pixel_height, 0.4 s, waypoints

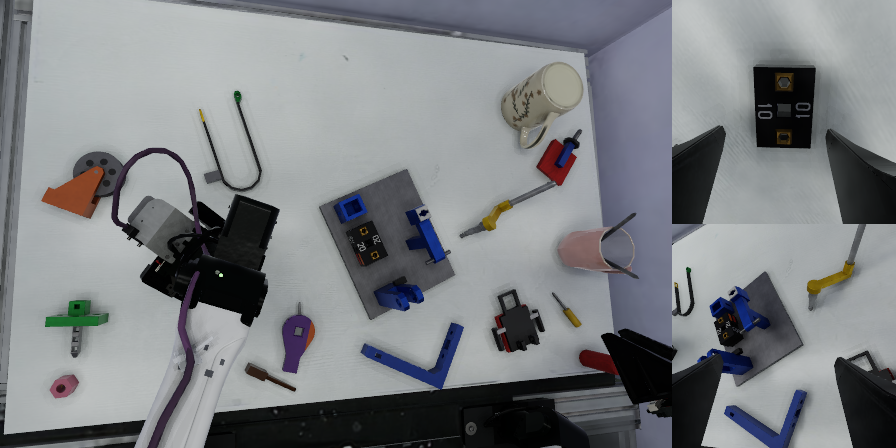R 497 433 -90, -20 38 90, 87 50 -2, 82. L -61 656 19, -44 86 26, 55 2 84, 76. Camera 700, 23 97 12, 97 -23 0

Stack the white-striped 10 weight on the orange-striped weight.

R624340267500500500500 L198253023503501498501
